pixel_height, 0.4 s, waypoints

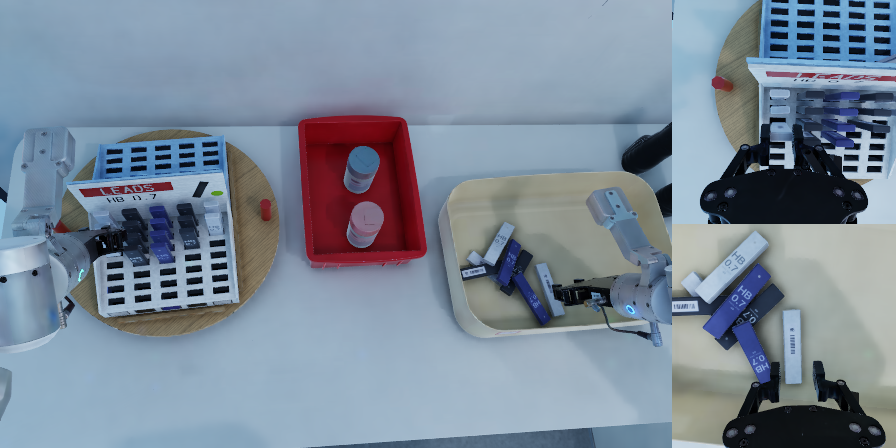R 435 796 215, -5 95 31, 97 -3 23, 30. L -237 692 239, -7 86 51, 99 0 15, 19. Camera 868, 9 93 36, 100 -10 0

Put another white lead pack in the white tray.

R568288066498500502499 L095235177500500500488
